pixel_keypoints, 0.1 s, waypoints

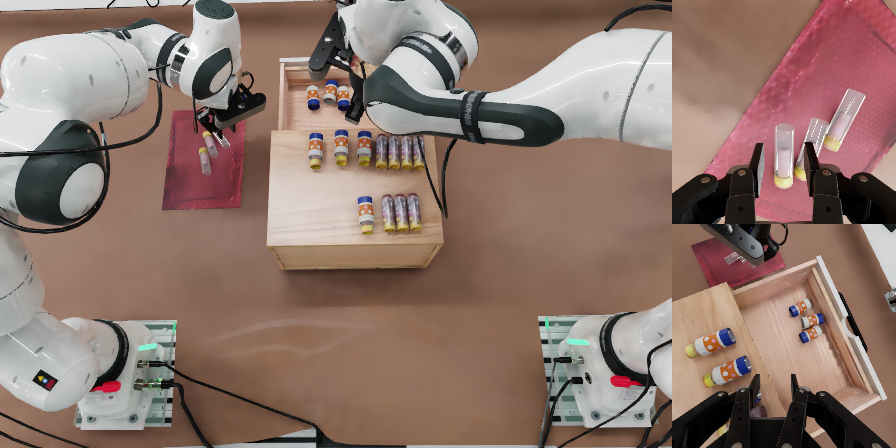R 47 -234 898, -10 18 98, 41 -89 21, 45. L -275 -234 1109, -16 45 88, -78 49 -39, 35. Camera 1046, -3 -32 -95

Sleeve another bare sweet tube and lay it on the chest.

R526250547501307541531291540 L388311499379369498401353501
